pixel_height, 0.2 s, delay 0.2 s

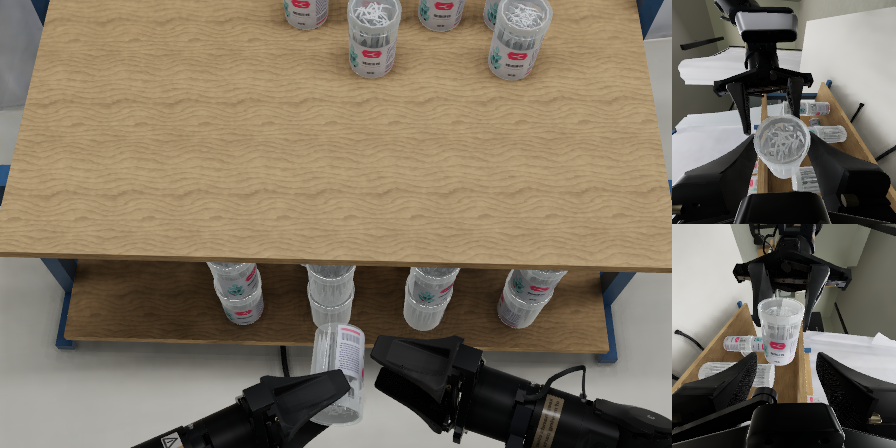R 49 731 228, -92 11 38, -9 -99 8, 67. L -5 741 202, 89 10 44, -7 99 -9, 51. Camera 989, 0 89 46, 100 0 0

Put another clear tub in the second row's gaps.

R392369252498501498501 L329399247499499501460
